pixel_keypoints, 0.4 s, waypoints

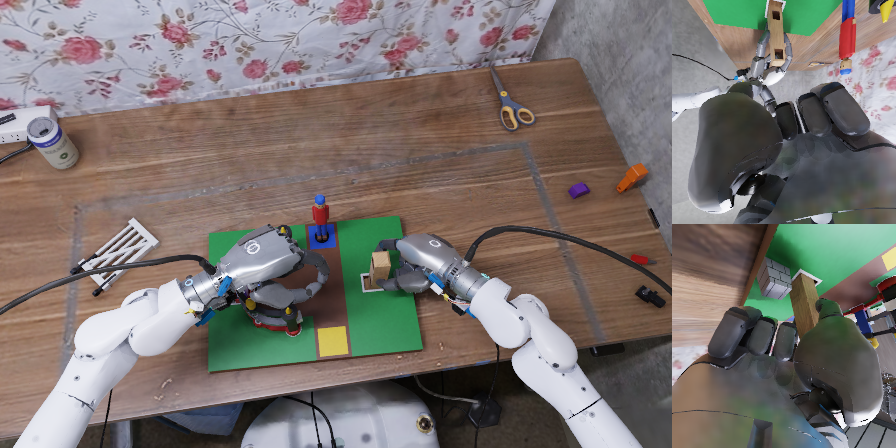R 85 94 1034, -51 42 75, 9 90 -44, 28, tips -67 -146 225, -65 -185 228, -24 -140 128, -9 -151 127, 10 -155 115. L -21 99 880, 65 37 66, 41 -91 10, 0, tips -58 169 200, -59 174 202, -31 151 116, -11 156 108, 6 158 101. Camera 1037, 0 -45 -89

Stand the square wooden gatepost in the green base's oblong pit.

R580539502540566494541581506 L434554501490581500485598500t500499500i500499500r500500500l500500500
